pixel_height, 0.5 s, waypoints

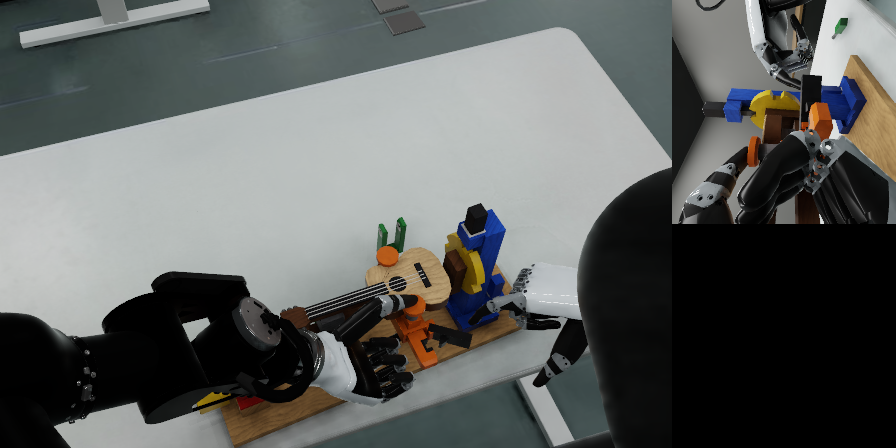R 201 775 366, -66 49 -57, -74 -26 62, 89, tips -47 102 183, -41 205 189, -52 124 145, -72 130 134, -91 136 124. L 83 740 396, 65 1 76, 5 100 -5, 62, tips 52 99 185, 53 193 195, 55 125 144, 76 130 135, 96 133 126. Camera 858, 0 82 58, 100 0 0

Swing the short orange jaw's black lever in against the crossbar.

R508355082500500501490t500500500i499498501r500500500 L408316118500500500456t500500500i500500500
